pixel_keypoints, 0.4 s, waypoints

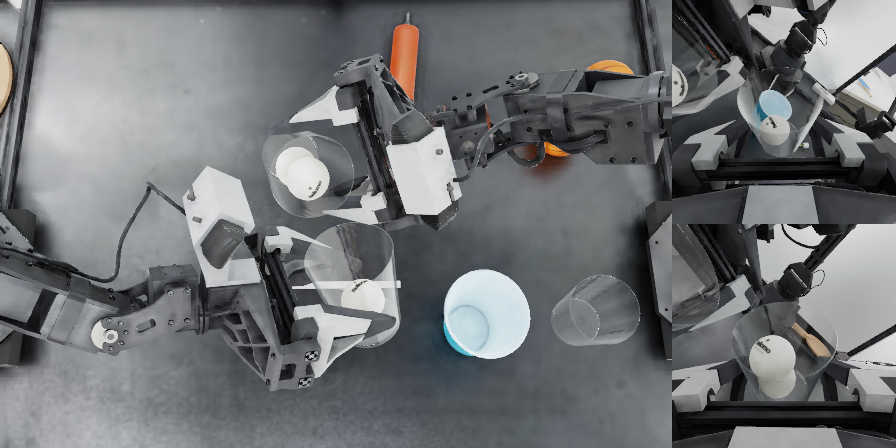R -39 -53 626, -93 20 32, -31 -87 -38, 67. L 25 60 591, 93 -6 38, 33 61 -72, 67. Camera 809, -1 -28 -96

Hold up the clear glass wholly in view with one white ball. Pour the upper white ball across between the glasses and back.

R573335490470464479438339514 L394640484544665511509551483
